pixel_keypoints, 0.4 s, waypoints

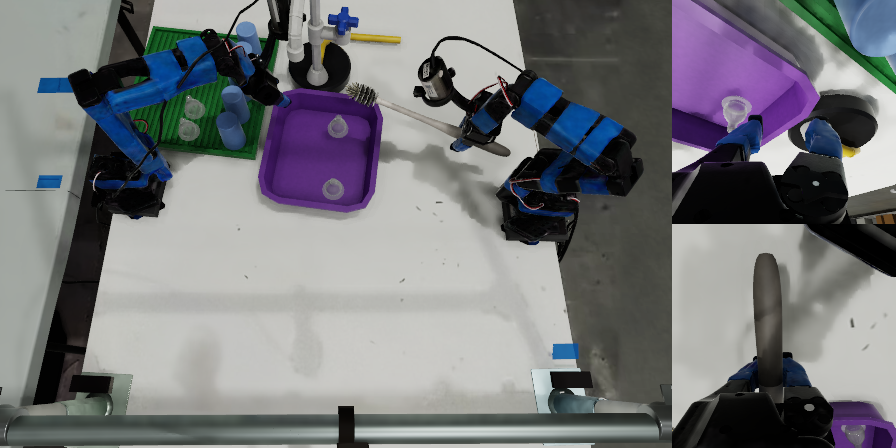R 200 -131 673, -18 19 97, -29 93 -23, 10. L -96 -221 688, 41 8 91, -50 -81 30, 32. Camera 672, 2 -33 -94

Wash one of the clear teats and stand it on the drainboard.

R662331500623372498621388502 L436338487476372482479407483
